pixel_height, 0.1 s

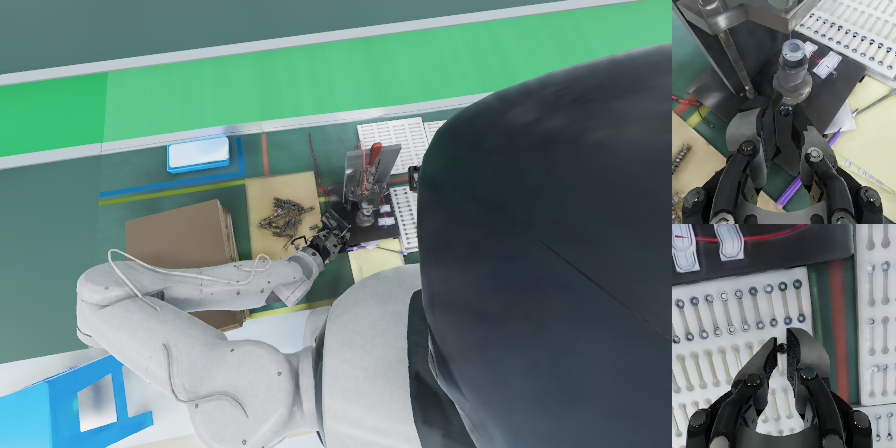R 262 812 338, -52 86 1, -3 -3 100, 7. L 33 760 195, 61 43 67, 73 1 -68, 7. Camera 871, 0 96 26, 100 0 0

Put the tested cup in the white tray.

R414186061500493496494 L351226112504498495493
